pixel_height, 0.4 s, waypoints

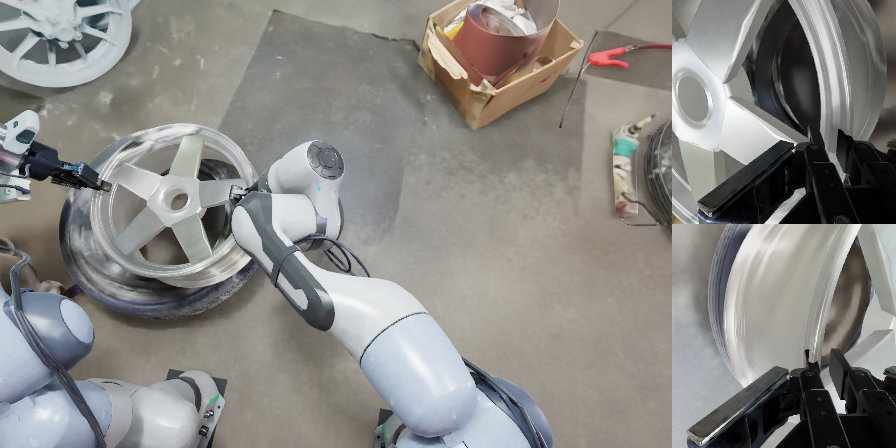R -207 831 307, -56 83 6, -82 -56 11, 16. L -548 835 365, 53 85 -5, -84 53 12, 16. Camera 1161, 0 95 31, 100 0 0

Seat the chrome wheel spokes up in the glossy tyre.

R206189362503504506484 L070170371501501496484
